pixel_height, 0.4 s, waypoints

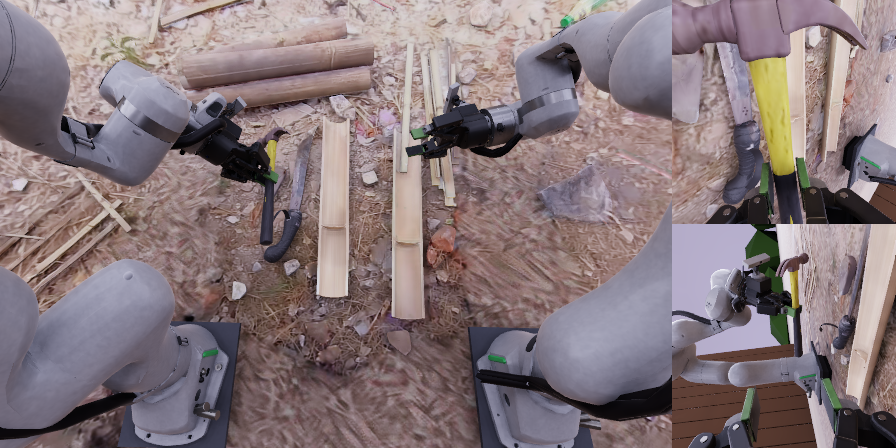R 160 670 477, -97 0 -23, 0 100 0, 60. L -165 707 409, 66 74 -17, 75 -66 3, 25. Camera 858, -2 92 39, 100 2 0

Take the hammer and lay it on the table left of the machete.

R418144182500499499499 L245182137499499532475
